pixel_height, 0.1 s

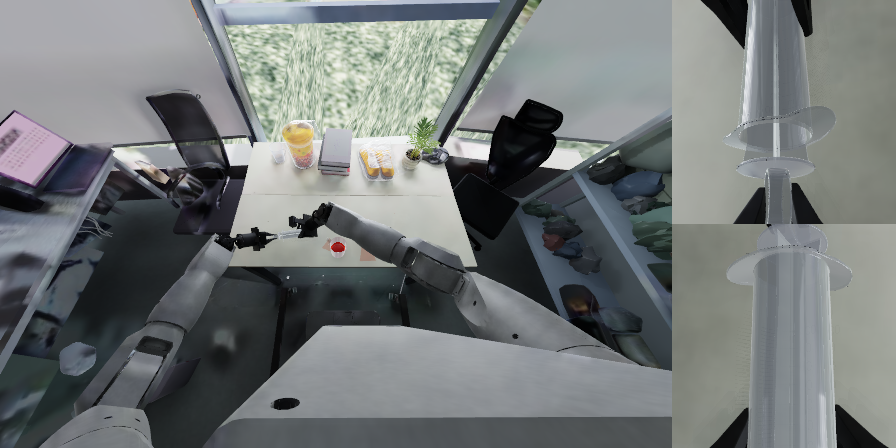R -165 821 349, -66 74 -11, -17 0 99, 37. L -279 814 326, 73 58 36, 12 42 -90, 12. Base. Camera 874, 1 90 44, 100 -1 0

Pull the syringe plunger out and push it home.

R299233055499499502487 L277236063501500498488
